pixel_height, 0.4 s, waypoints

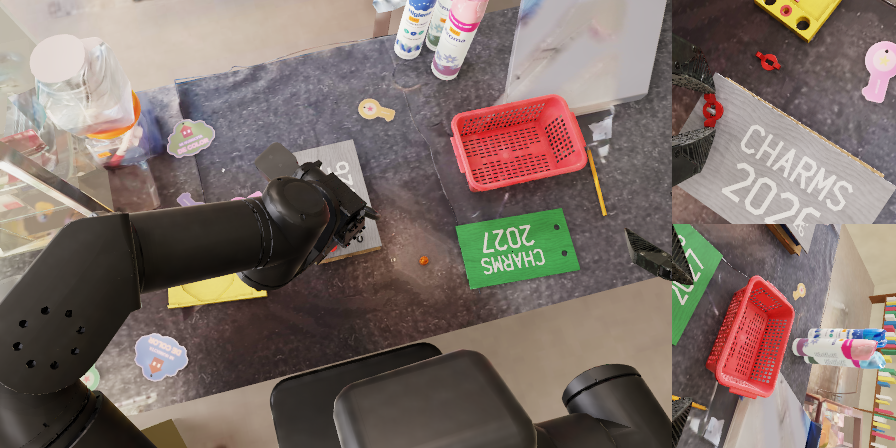R 461 737 224, -48 57 67, 81 -1 59, 95. L -8 851 192, 0 100 0, 70 0 72, 33. Camera 931, 0 97 26, 100 0 0

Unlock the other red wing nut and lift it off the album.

L331243082501463500490
